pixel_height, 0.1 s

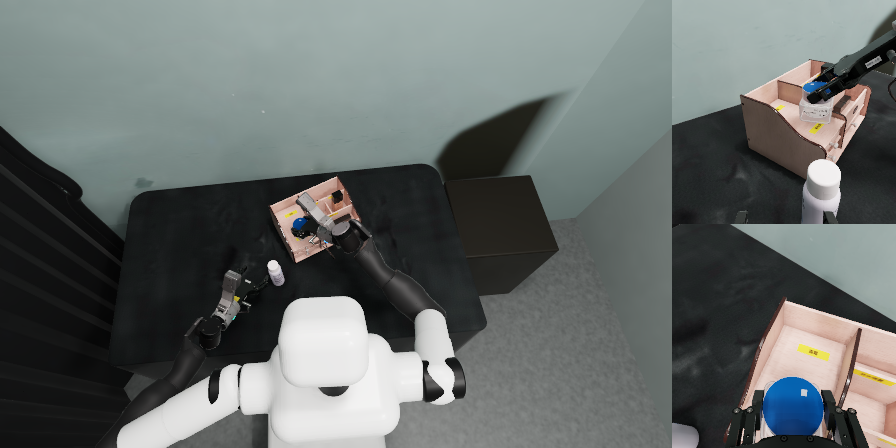R -127 1203 645, -60 62 51, 65 0 76, 53. L -270 1237 480, 35 38 85, 91 8 -41, 72. Camera 1369, 0 88 47, 100 0 0

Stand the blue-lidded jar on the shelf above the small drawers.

R298223170501500501459 L260277132496501498500
